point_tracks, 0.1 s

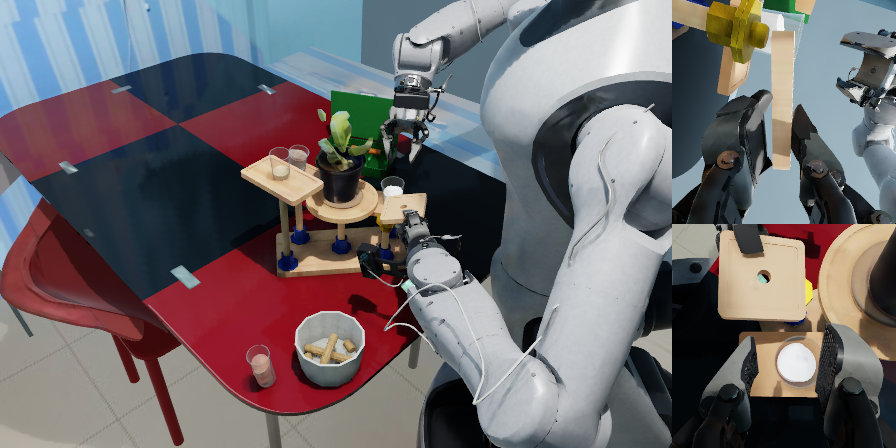R 134 -136 1157, -18 97 -17, -97 -15 18, 41. L 146 -13 1106, -10 -49 86, -25 -83 -50, 12. Camera 851, 0 -78 -63
0: (408.7, 106.2, 1.177)
1: (414.0, 161.3, 1.151)
2: (385.3, 157.6, 1.163)
10: (422.9, 249.2, 1.002)
11: (407.4, 210.7, 1.098)
12: (410.3, 224.0, 1.114)

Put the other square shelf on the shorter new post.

0: (408.7, 106.1, 1.177)
1: (413.9, 161.3, 1.151)
2: (385.4, 157.6, 1.162)
10: (419.2, 250.5, 1.005)
11: (404.6, 214.5, 1.104)
12: (406.5, 222.8, 1.114)
